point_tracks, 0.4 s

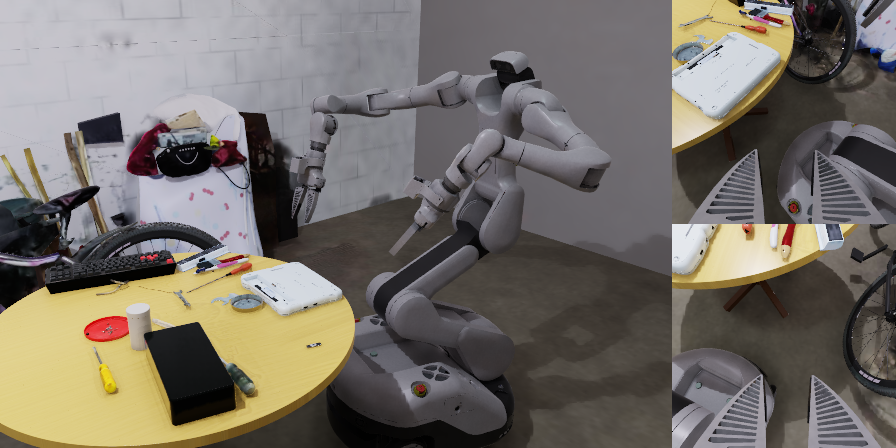R -123 -25 2233, -24 97 9, -73 -24 64, 52. L 181 64 1848, -54 69 49, 38 -32 87, 63. Base. Camera 816, 0 -94 -34
0: (309.0, 183.7, 2.222)
1: (308.3, 219.3, 2.210)
2: (294.0, 214.5, 2.256)
10: (422.9, 217.4, 1.789)
11: (402.3, 241.1, 1.884)
12: (393.8, 251.0, 1.812)
base: (0.000, 0.000, 0.000)

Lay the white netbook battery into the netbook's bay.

10: (422.9, 217.4, 1.789)
11: (402.3, 241.1, 1.884)
12: (393.8, 251.0, 1.811)
base: (0.019, 0.000, 0.008)
